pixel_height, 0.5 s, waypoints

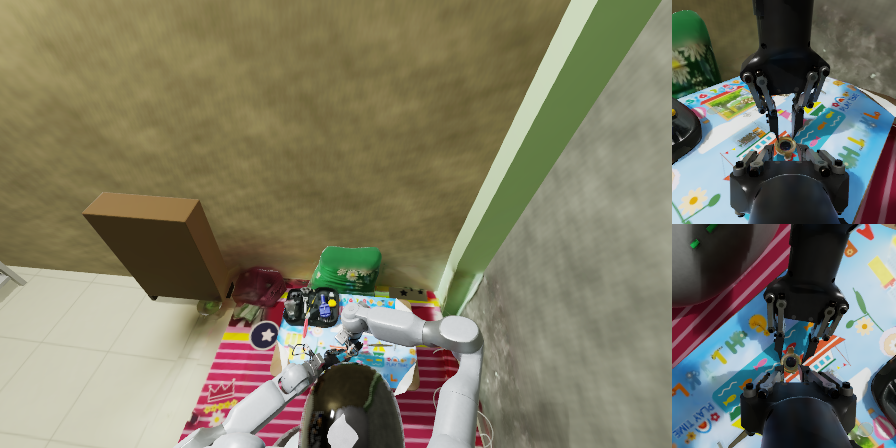R 95 1249 485, 1 100 0, -72 1 69, 21. L 86 1262 478, 67 54 51, 60 0 -80, 33. Camera 1274, 2 71 70, 100 -3 0

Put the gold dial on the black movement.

R373313040508489493515 L349354012500500500495
